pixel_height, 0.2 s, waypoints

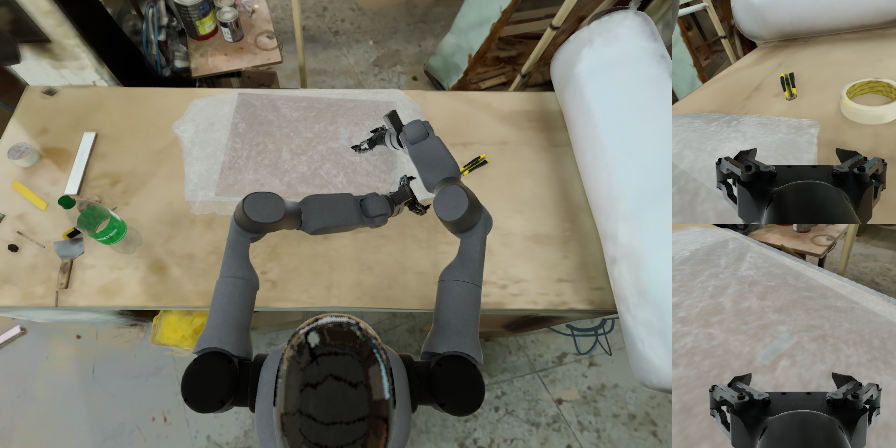R 104 1029 798, -50 70 51, 71 1 70, 102. L 321 1036 584, 69 51 52, 46 25 -85, 102. Camera 1076, 1 92 40, 100 -1 0

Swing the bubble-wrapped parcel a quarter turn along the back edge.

R361139051500500499500 L424193039500501500499
